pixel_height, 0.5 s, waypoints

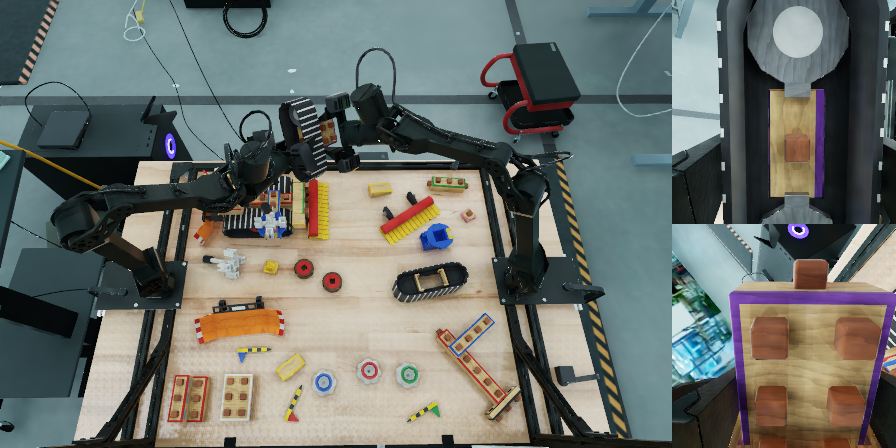R -36 778 614, -78 51 36, 19 74 -65, 63. L -79 756 577, 54 22 82, 77 -52 -37, 67. Camera 1016, 0 90 43, 100 0 0

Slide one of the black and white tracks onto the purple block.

R319135240501499500459 L301141261500500500513
